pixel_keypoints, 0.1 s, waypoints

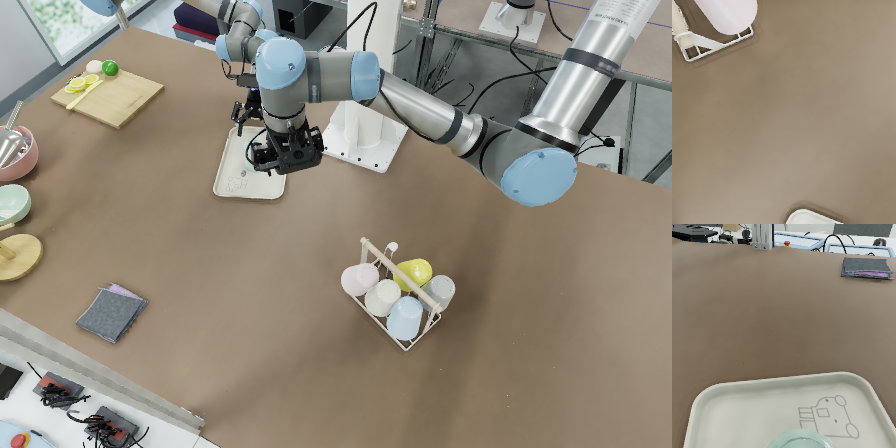R -257 -265 1283, -16 99 7, -98 -16 11, 88. L -103 -123 906, -6 40 91, -94 28 -18, 88. Camera 1028, 0 -55 -83

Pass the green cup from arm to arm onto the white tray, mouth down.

R423302480434364481400357481 L451367501428426499478407501
